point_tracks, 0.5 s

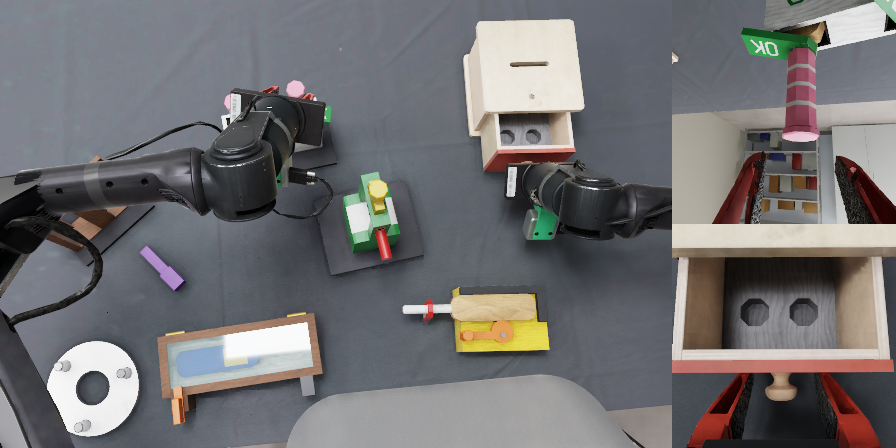R 298 -87 902, 0 -28 96, 100 -2 0, 50. L -56 -164 737, 13 -51 85, -98 -17 5, 38. Camera 921, 0 -22 -98
0: (558.0, 183.8, 0.787)
1: (506.9, 167.5, 0.903)
2: (552.1, 166.8, 0.902)
10: (269.6, 129.5, 0.635)
11: (269.1, 89.7, 0.738)
12: (314.2, 97.0, 0.735)

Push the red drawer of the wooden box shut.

0: (555.5, 161.1, 0.791)
1: (504.4, 146.3, 0.905)
2: (549.6, 145.5, 0.906)
10: (269.6, 129.4, 0.635)
11: (269.2, 89.7, 0.738)
12: (314.2, 96.9, 0.735)
